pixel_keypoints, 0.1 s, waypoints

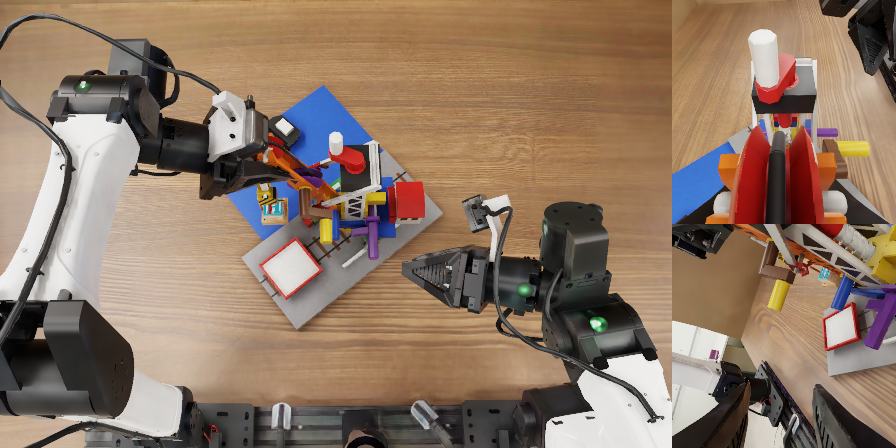R 100 54 694, -91 -12 40, 41 -7 91, 36. L -70 -76 690, 89 11 44, 4 95 -30, 27. Camera 890, -1 -31 -95

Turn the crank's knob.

R680589500573570497586559503 L346407492446445497443398495
